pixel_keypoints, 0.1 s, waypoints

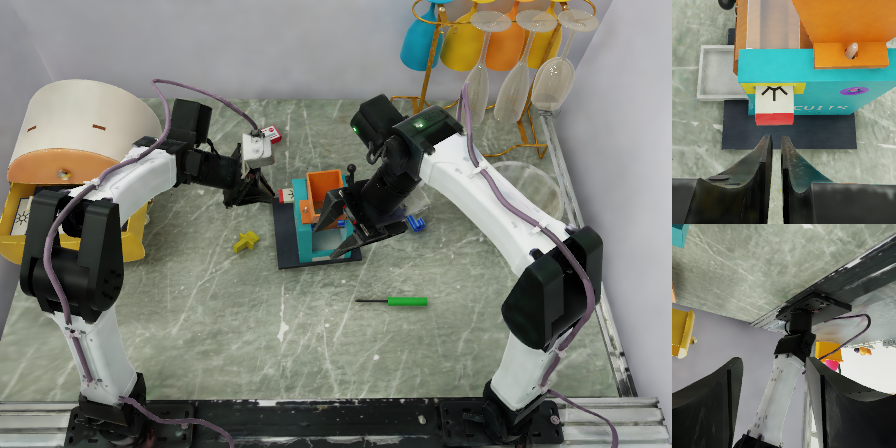R -5 23 842, -45 56 69, 50 80 -32, 44. L -122 -55 1001, 85 16 50, 13 86 -50, 6. Camera 960, 3 -52 -85

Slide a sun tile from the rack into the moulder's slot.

R535452500485496500508549498 L381435504444460505443447503
